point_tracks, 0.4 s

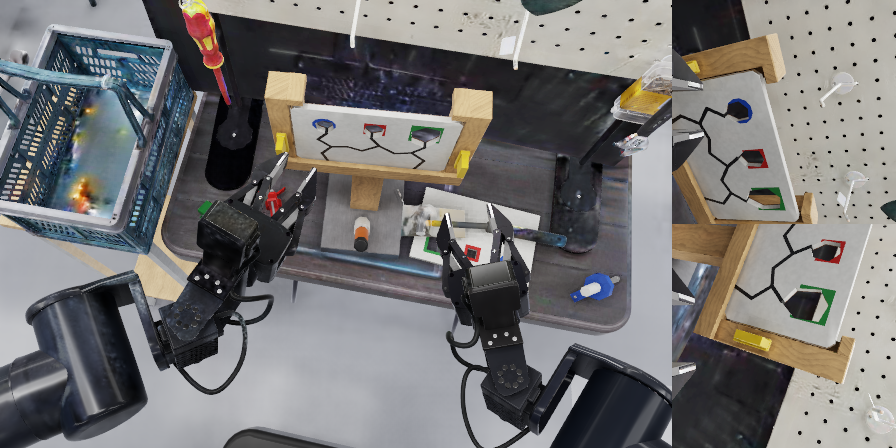R 163 -2 671, -6 -82 57, 95 -22 -21, 44. L -48 -55 626, 44 -76 47, 88 48 -4, 30. Camera 857, 0 -33 -94
0: (493.0, 312.5, 0.602)
1: (444.6, 228.2, 0.678)
2: (497.4, 216.7, 0.665)
10: (238.1, 259.2, 0.570)
11: (313.2, 185.5, 0.625)
12: (274.5, 164.3, 0.627)

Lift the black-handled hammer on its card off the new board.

0: (515.8, 307.5, 0.605)
1: (457.8, 243.1, 0.701)
2: (505.7, 220.5, 0.683)
10: (218.1, 223.9, 0.546)
11: (311.6, 177.1, 0.612)
12: (279.4, 146.3, 0.615)
